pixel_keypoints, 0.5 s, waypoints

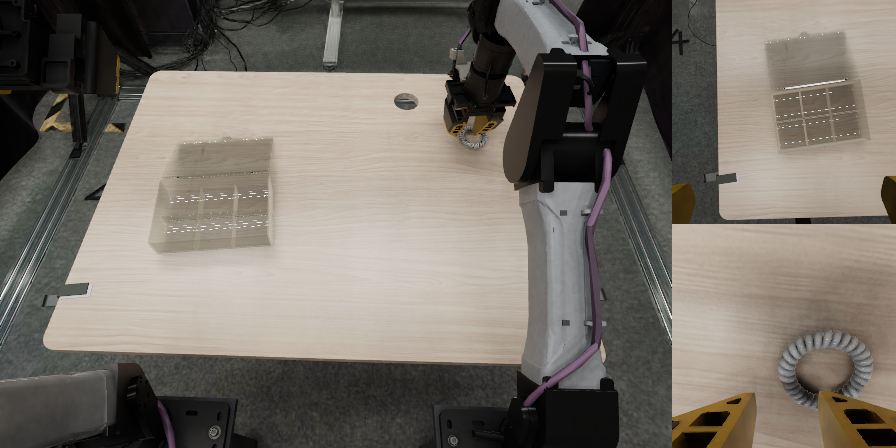R 238 -173 733, 1 52 85, 100 -7 4, 32. L -269 -134 377, 3 6 100, 100 1 -3, 94. Camera 574, -1 -52 -86

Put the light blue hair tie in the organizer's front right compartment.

R644295537613374531637372531
